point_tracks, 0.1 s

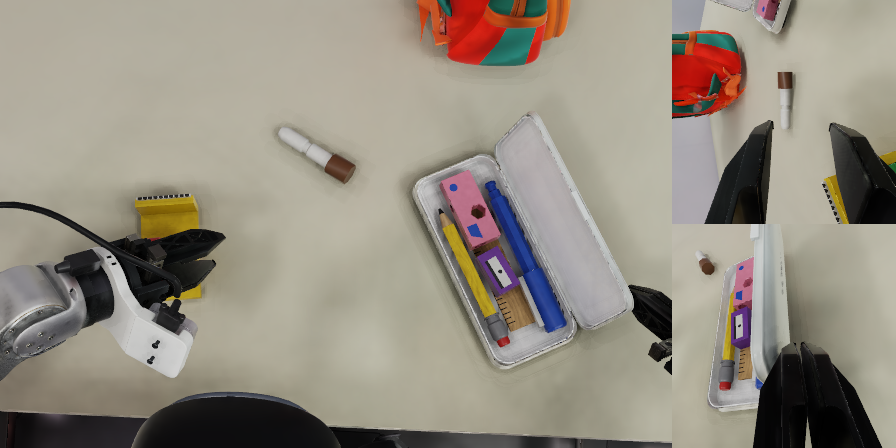R 264 66 848, -52 -58 63, 84 -21 50, 0. L -111 28 835, 74 -23 63, -33 69 64, 29. Camera 913, 0 -28 -96
0: (741.6, 392.5, 0.773)
1: (627.3, 301.7, 0.843)
2: (642.7, 296.0, 0.853)
10: (83.1, 294.4, 0.759)
11: (201.6, 274.2, 0.850)
12: (215.0, 236.5, 0.819)

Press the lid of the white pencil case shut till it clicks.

0: (738.6, 392.4, 0.765)
1: (620.9, 303.0, 0.835)
2: (636.1, 297.2, 0.845)
10: (83.3, 294.5, 0.759)
11: (201.7, 274.4, 0.850)
12: (215.3, 236.6, 0.819)
